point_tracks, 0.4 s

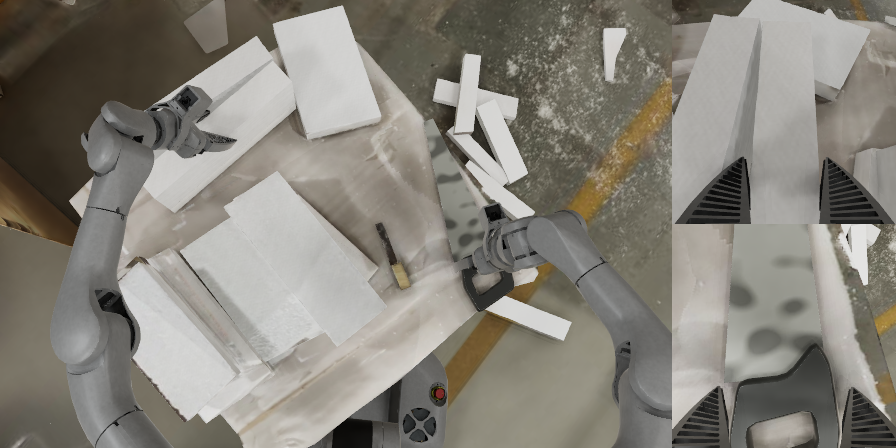R 331 81 1428, 0 15 99, 96 -27 4, 119. L -248 -199 1330, 33 -15 93, 68 72 -12, 75. Camera 1442, 0 -16 -99
0: (496.2, 254.2, 1.309)
1: (453.6, 268.3, 1.425)
2: (512.6, 251.6, 1.430)
10: (186.3, 129.5, 1.218)
11: (232.5, 144.9, 1.325)
12: (202.8, 113.0, 1.336)

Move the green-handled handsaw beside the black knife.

0: (496.1, 255.5, 1.310)
1: (453.6, 269.6, 1.426)
2: (512.5, 253.0, 1.431)
10: (185.8, 129.7, 1.219)
11: (231.8, 145.2, 1.326)
12: (201.6, 112.7, 1.337)
